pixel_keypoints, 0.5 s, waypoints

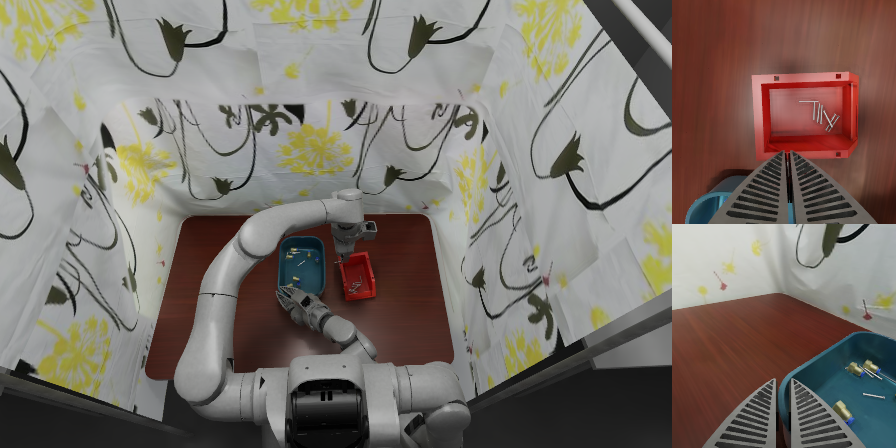R -187 233 1314, -66 -25 71, 64 -68 35, 12. L 27 124 1333, -2 55 84, 15 83 -54, 2. Camera 1289, 1 -55 -83

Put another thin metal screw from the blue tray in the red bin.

R467622499444605501448598499 L527544500525571502524567498
